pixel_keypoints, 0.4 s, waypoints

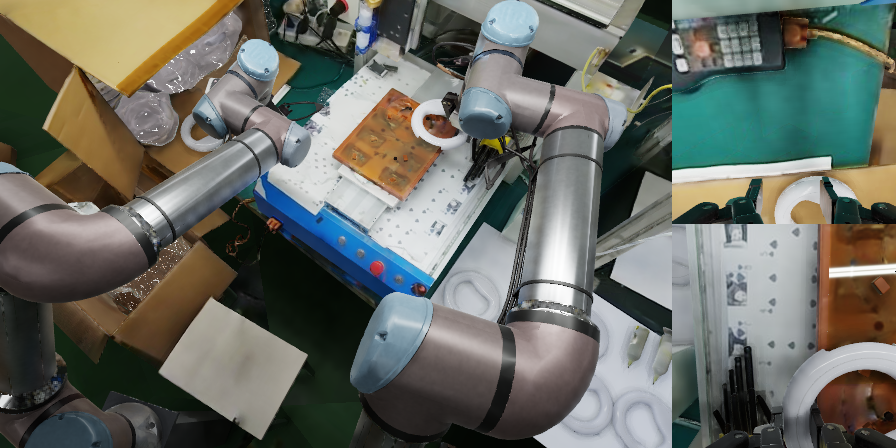R 280 -199 896, 8 31 95, -81 -53 24, 23. L -229 -257 1056, -28 15 95, -66 68 -31, 49. Camera 994, 0 -41 -91

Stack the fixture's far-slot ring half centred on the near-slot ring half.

R643310490633363495625357488 L415321500402362501420340499
